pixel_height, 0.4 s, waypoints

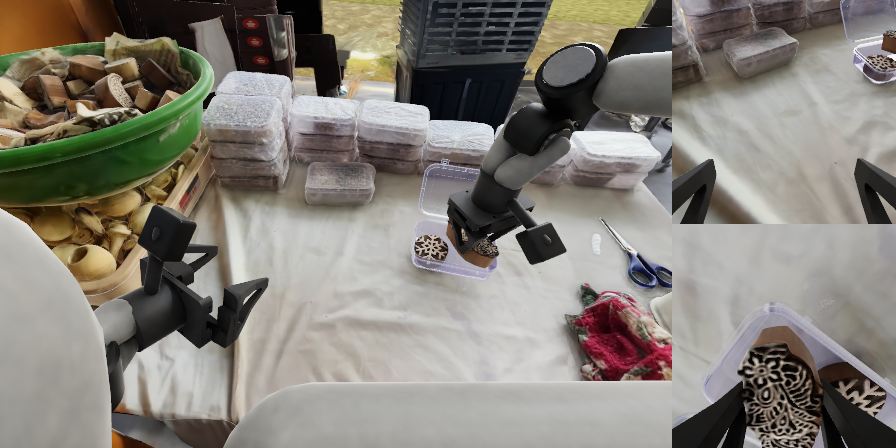R 214 401 350, 0 100 0, -92 0 -38, 42. L -134 342 257, 52 37 77, 82 2 -57, 89. Base. Camera 455, -1 71 70, 100 1 0

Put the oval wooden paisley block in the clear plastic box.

R474246046499499500493 L235268114500502501500 B500500500
